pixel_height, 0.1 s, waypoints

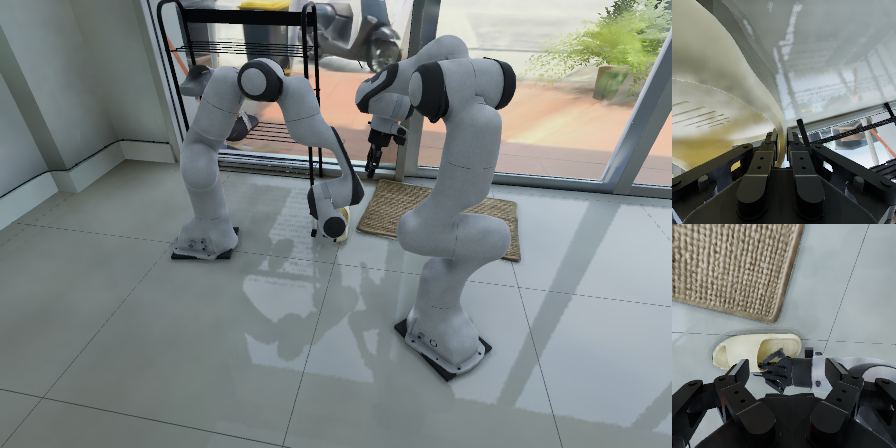R 117 655 1193, -25 94 -22, 0 -22 -97, 85. L -41 846 1230, -12 44 89, -96 -27 1, 9. Camera 894, 0 59 81, 100 0 0

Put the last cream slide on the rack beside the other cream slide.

R369174239500500500501 L325212048500500500491
